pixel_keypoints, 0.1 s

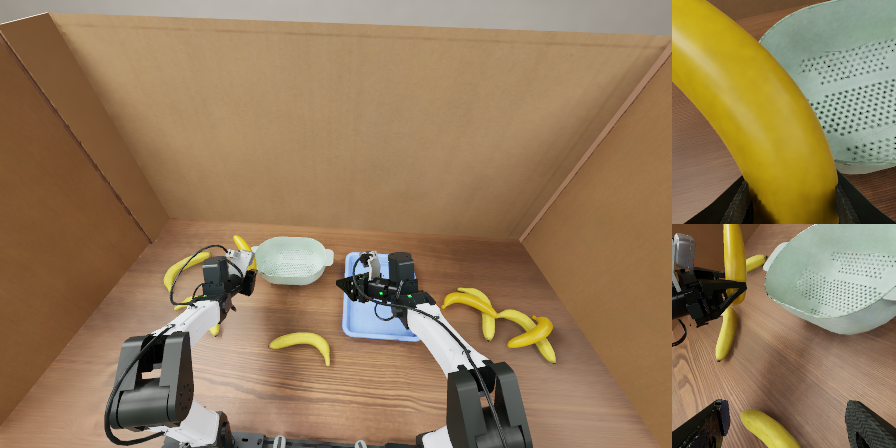R 27 166 787, -81 -4 58, 58 1 81, 58. L -281 155 899, 17 -20 97, 96 24 -12, 35. Camera 901, 2 -69 -72

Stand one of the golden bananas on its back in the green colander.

R540579511495575494506571492 L404602474430580473426576470
